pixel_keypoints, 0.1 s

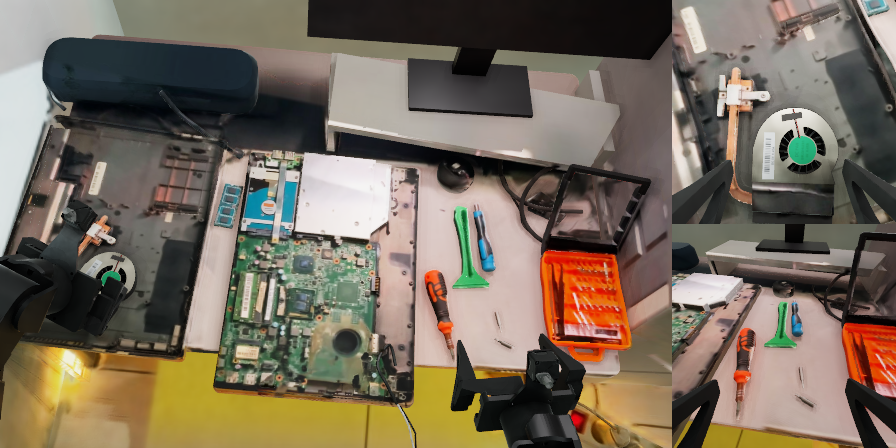R 202 150 778, -9 -68 73, 100 -6 7, 99. L -311 70 814, 15 -3 99, 90 42 -13, 85. Camera 821, 6 -44 -90

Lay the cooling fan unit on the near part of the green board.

L211599523303609518232555520
